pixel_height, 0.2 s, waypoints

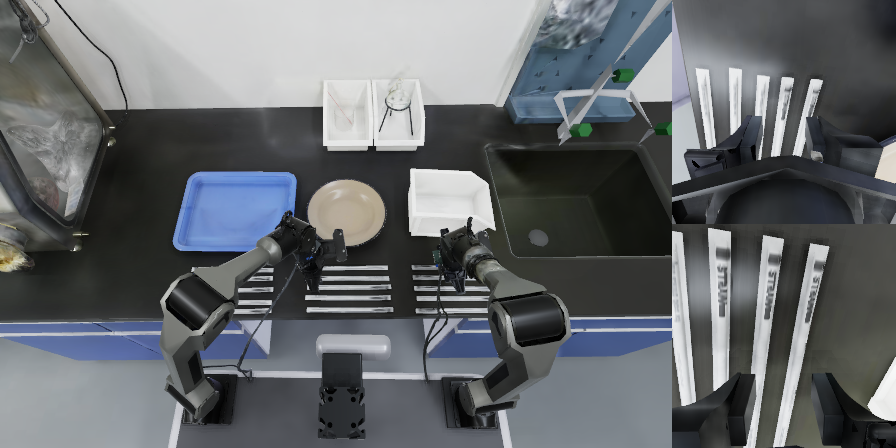R 283 931 394, 17 97 16, -14 -14 98, 40. L -62 915 378, 14 99 3, -14 -1 99, 38. Camera 970, -1 87 49, 100 1 0

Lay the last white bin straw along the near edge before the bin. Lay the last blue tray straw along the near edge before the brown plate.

R454268051500496499501 L305273060500494499501
